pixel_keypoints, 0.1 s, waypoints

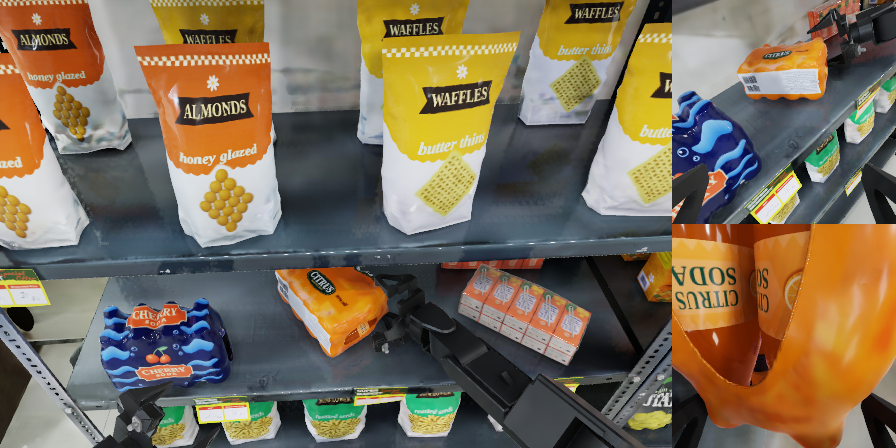R 99 153 1017, -60 -34 72, -15 -84 -52, 99. L -221 280 729, 52 -34 78, 78 57 -27, 99. Camera 869, -2 -73 -68

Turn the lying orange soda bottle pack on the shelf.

R588653501548633491544590511 L284860500383820499327738501
